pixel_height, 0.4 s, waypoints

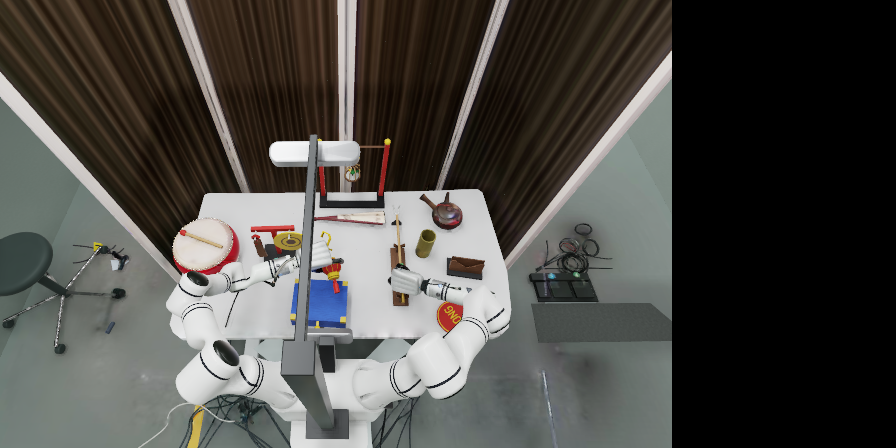R 210 1258 562, 2 87 49, -100 0 4, 19, tips -9 96 113, -26 114 144, -23 74 84, -38 78 71, -54 82 61. L -38 1154 554, 48 87 9, 86 -49 15, 61, tips -3 84 130, 11 134 151, 15 79 82, 32 81 74, 49 84 68. Camera 1309, -2 85 53, 100 2 0

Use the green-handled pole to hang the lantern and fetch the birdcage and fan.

R402272082500500500481 L331266155500500500454t500500500i500500500
